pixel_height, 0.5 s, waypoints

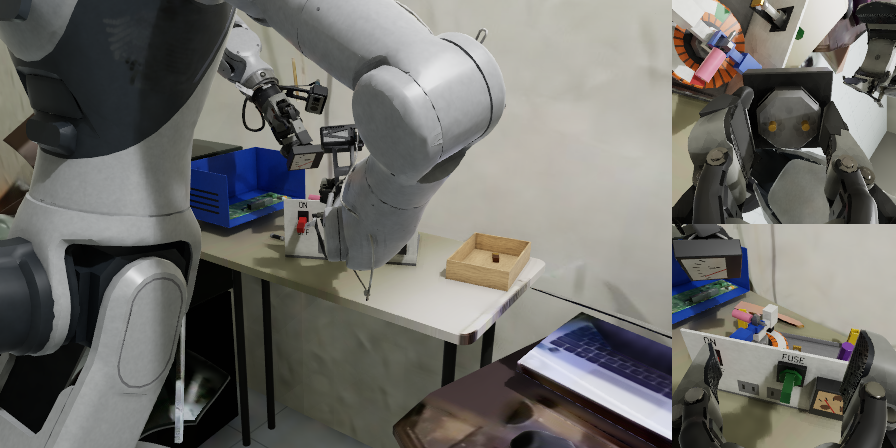R 28 264 1017, -3 -5 100, 100 -8 3, 92. L -65 231 1158, 55 68 -49, 24 -69 -69, 44. Camera 445, 0 32 95, 100 0 0

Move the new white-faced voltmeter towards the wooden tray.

R348173190502517476501 L320143223487490522456
